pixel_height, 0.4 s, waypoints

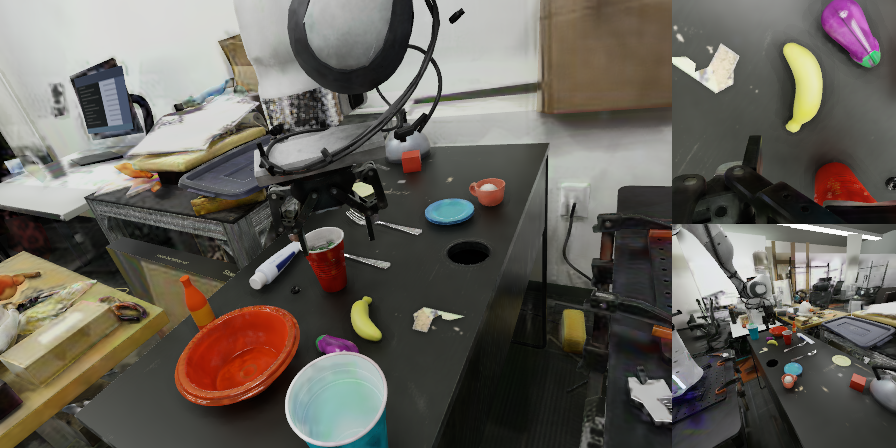R -63 285 473, 0 100 0, -100 0 -7, 88. Camera 433, -11 47 88, 97 23 0

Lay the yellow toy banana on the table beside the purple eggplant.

done
